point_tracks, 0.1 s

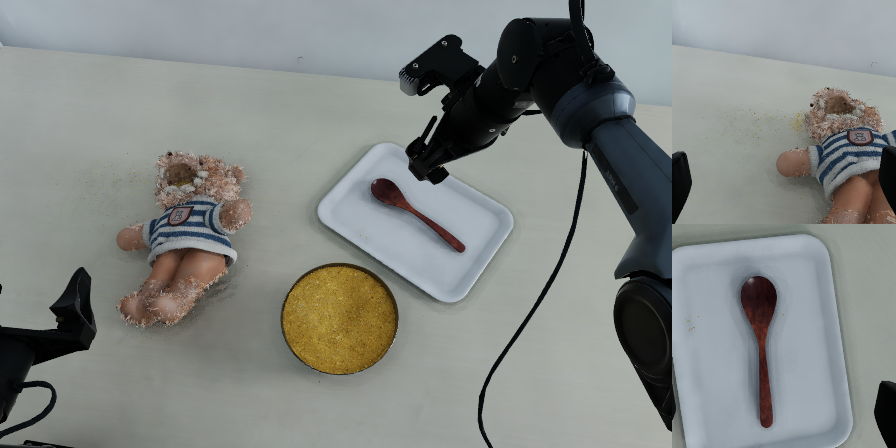R 140 -99 640, -17 21 96, 74 -62 27, 100. L -321 65 536, -2 -71 71, 99 -9 -7, 100. Camera 677, 0 -53 -85
0: (489.8, 105.3, 0.525)
1: (413.0, 174.0, 0.624)
2: (477.0, 119.7, 0.656)
10: (-18.8, 391.1, 0.451)
11: (89.0, 280.2, 0.532)
12: (-17.7, 289.8, 0.540)

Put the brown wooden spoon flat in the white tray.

0: (474.9, 106.7, 0.547)
1: (404.1, 178.2, 0.642)
2: (462.7, 124.3, 0.679)
